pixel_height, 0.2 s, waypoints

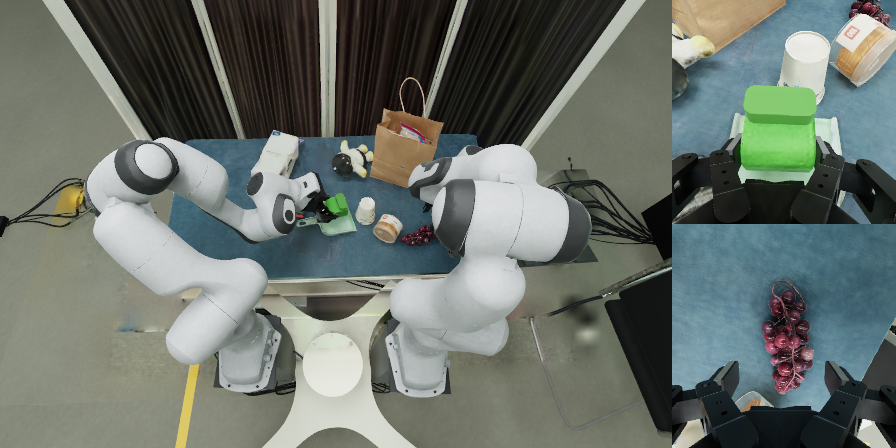R 318 1062 556, -13 99 -6, 32 -2 -95, 76. L -8 1082 616, 63 75 20, 31 0 -95, 58. Camera 1159, 1 89 46, 100 -1 0

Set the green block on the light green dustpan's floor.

R436220091501491502500 L333209075501499498460
